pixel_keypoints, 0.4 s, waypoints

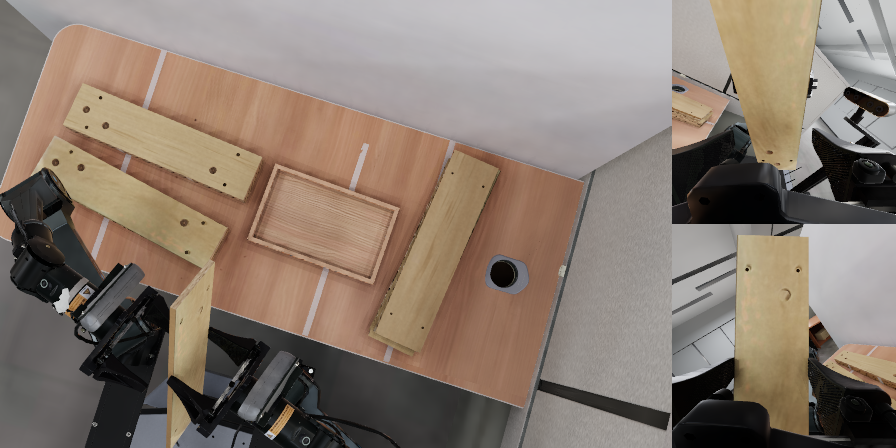R -200 191 1113, -79 -61 -4, 43 -61 67, 91. L -262 198 1155, 79 61 7, -41 61 -68, 99. Camera 1521, 0 -13 -99

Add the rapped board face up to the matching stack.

R424770497344723507371670483 L260628500301748497348658499
